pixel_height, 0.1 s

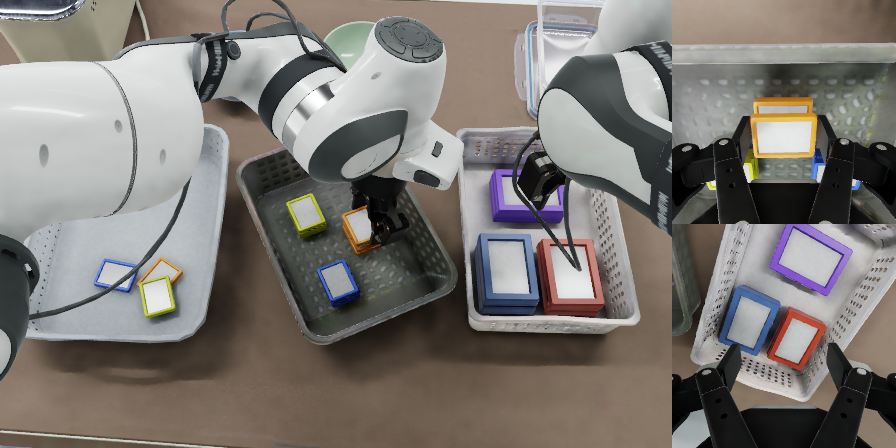R 269 688 423, 1 100 0, 91 0 40, 77. L 38 817 453, -8 100 -3, 39 0 -92, 57. Camera 858, -1 88 48, 100 1 0

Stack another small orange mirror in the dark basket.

R564191170500500500500 L368223039500500500485
